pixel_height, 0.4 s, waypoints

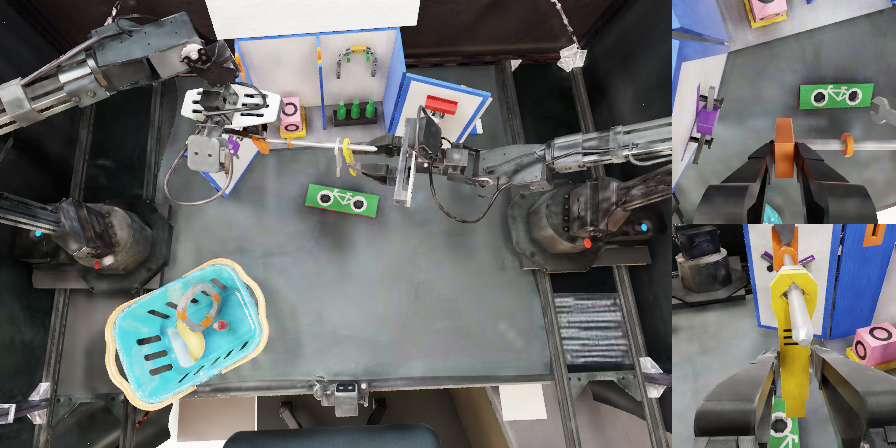R 31 611 280, -97 17 17, 17 0 98, 19. L -137 582 309, 17 99 -4, 97 -17 -17, 14. Camera 814, -1 97 25, 100 1 0

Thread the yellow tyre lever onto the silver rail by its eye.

R355158203500500500516 L258135232500500500486
